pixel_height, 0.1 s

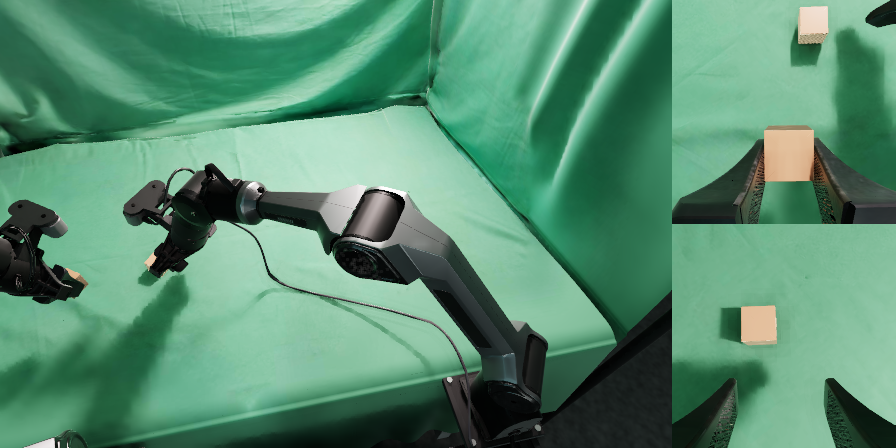R -281 599 450, -43 88 21, 44 -1 90, 57. L -424 551 351, 17 92 36, 91 0 -41, 29. Camera 664, 0 76 65, 100 0 0

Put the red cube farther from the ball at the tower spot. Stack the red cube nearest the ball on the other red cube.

R203240078501509502501 L075281109500500500490
